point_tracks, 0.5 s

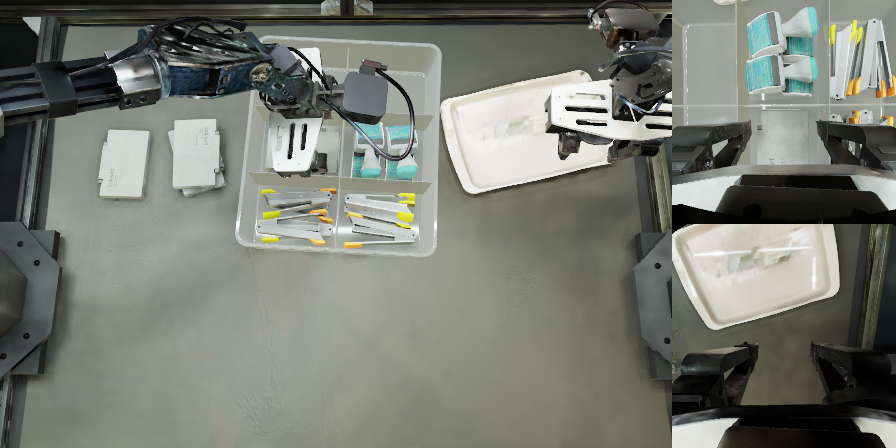R 297 -84 767, 2 26 97, 100 6 -4, 49. L -16 -108 845, 34 26 90, -7 97 -25, 64. Camera 850, -1 -26 -97
0: (630.6, 109.1, 0.651)
1: (558.6, 151.3, 0.768)
2: (617.6, 154.4, 0.766)
10: (285.3, 101.4, 0.736)
11: (321.1, 171.4, 0.834)
12: (326.0, 110.8, 0.855)

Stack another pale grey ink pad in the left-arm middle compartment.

0: (630.8, 109.2, 0.651)
1: (558.2, 151.2, 0.768)
2: (618.3, 154.4, 0.766)
10: (262.2, 83.2, 0.703)
11: (297.2, 153.1, 0.808)
12: (275.0, 94.6, 0.829)
